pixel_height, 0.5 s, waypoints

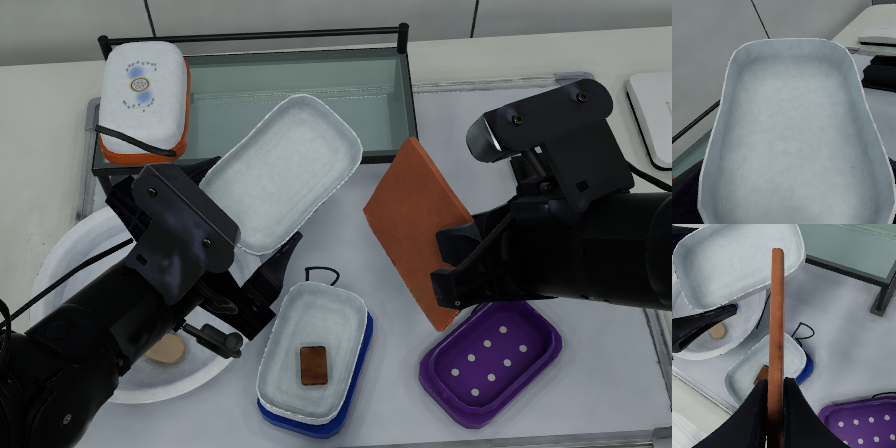R 78 448 261, -50 73 46, 82 23 52, 6. L -73 512 326, 49 36 79, 72 34 -60, 77. Camera 729, -1 85 52, 100 1 0

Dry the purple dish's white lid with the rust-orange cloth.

R471227288506487517494 L243213243440470439489
